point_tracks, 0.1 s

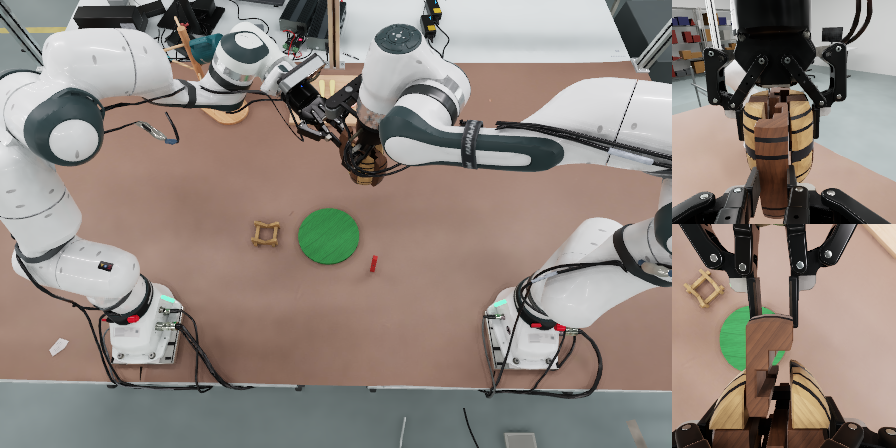R 68 -149 915, -8 37 93, 70 -64 32, 83. L 13 -203 936, 69 73 -3, -70 65 -31, 26. Camera 1123, -1 -44 -90
0: (373.9, 129.2, 0.804)
1: (349.9, 173.1, 0.899)
2: (380.0, 147.1, 0.931)
10: (306.8, 102.8, 0.939)
11: (334.7, 144.5, 0.929)
12: (348.0, 133.4, 0.943)

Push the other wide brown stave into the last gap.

0: (373.8, 129.3, 0.804)
1: (355.8, 168.0, 0.905)
2: (374.4, 152.0, 0.925)
10: (308.5, 104.0, 0.939)
11: (340.2, 142.7, 0.933)
12: (346.0, 137.8, 0.939)
